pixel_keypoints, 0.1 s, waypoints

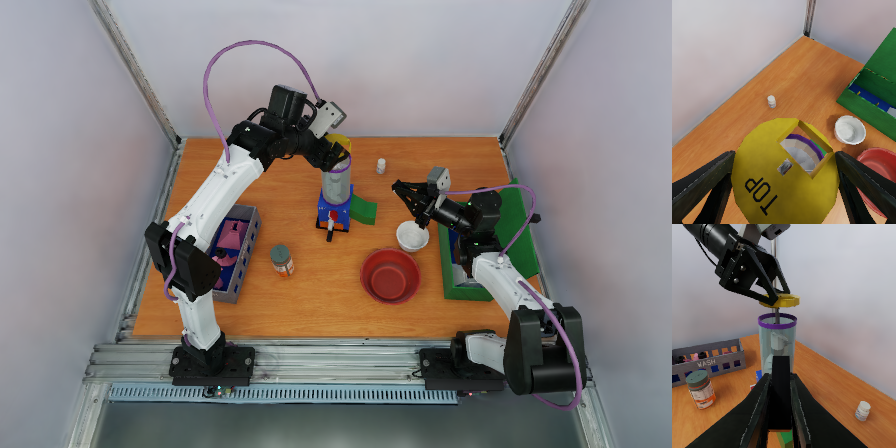R 151 -80 833, -82 -49 30, 57 -72 40, 12. L -5 -185 847, 63 -11 77, 62 68 -40, 76. Camera 966, -1 -51 -86

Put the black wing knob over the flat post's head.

R613485500563453502568442499 L461378499510400500486367498
